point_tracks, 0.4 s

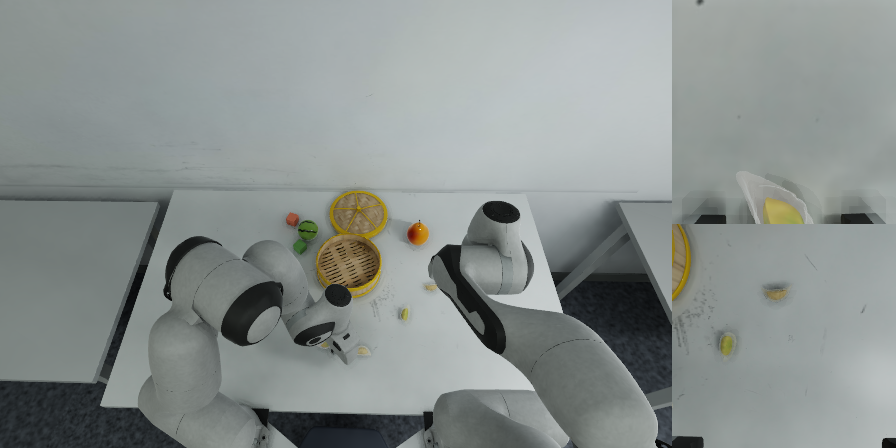R 327 144 970, 3 60 80, 100 0 -3, 78. L -25 361 1173, -11 65 75, 66 61 -44, 51. Camera 1185, -2 -56 -83
0: (478.4, 255.7, 0.874)
1: (446.0, 281.0, 0.972)
2: (485.1, 281.2, 0.969)
10: (331.7, 324.4, 1.083)
11: (335.3, 351.1, 1.157)
12: (320.3, 333.8, 1.188)

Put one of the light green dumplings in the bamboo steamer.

0: (478.4, 255.7, 0.874)
1: (445.9, 281.0, 0.972)
2: (485.2, 281.2, 0.969)
10: (331.3, 324.5, 1.080)
11: (335.1, 351.4, 1.155)
12: (319.7, 333.5, 1.186)
